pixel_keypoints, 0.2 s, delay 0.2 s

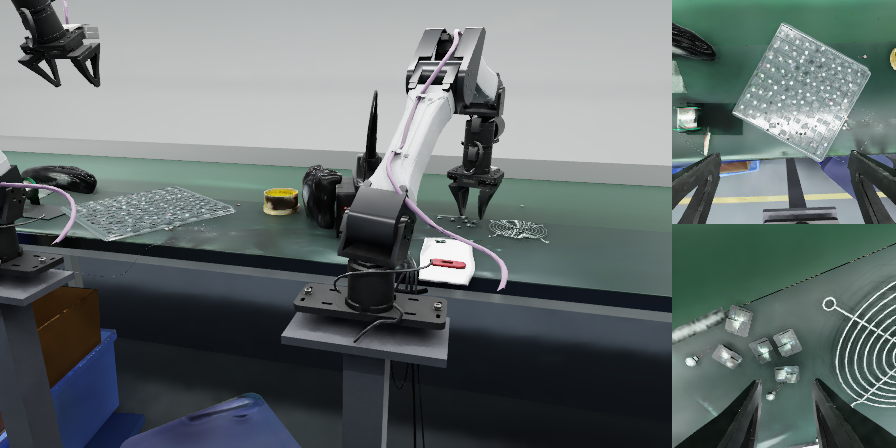R 291 -27 1038, 1 94 34, 83 19 -53, 35. L -524 -288 972, 13 70 70, 97 7 -25, 90. Camera 337, 0 -95 -32

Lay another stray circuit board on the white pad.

R639409501620488499648495499
